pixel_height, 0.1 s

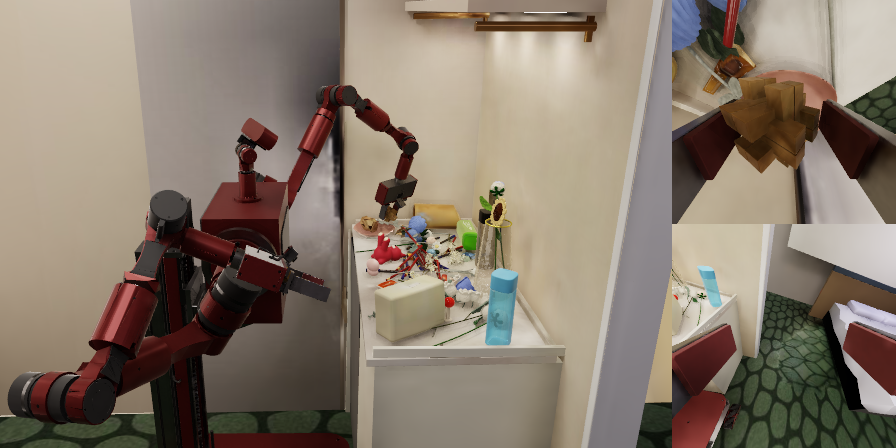R -31 492 1012, 92 38 1, 13 -28 -95, 92. L 195 762 2200, -22 94 26, -75 1 -66, 59. Base. Head 22 38. Camera 856, 0 34 94, 100 0 0

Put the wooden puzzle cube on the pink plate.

R319288364500500500500 L386221061500500500460 B500500501
